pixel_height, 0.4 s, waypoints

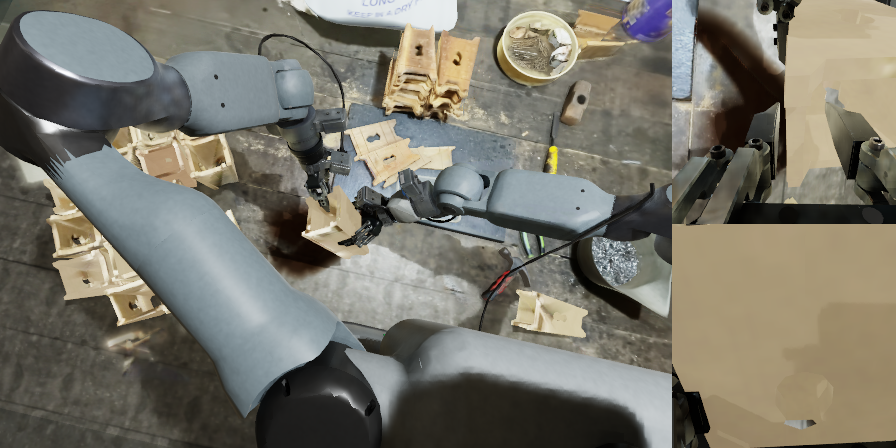R 20 840 169, -82 55 -16, 6 36 93, 82. L 3 811 223, 25 87 -43, -9 -43 -90, 32. Camera 1069, 3 98 21, 100 -3 0

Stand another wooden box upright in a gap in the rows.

R335228229500500498459 L329204252500500500468
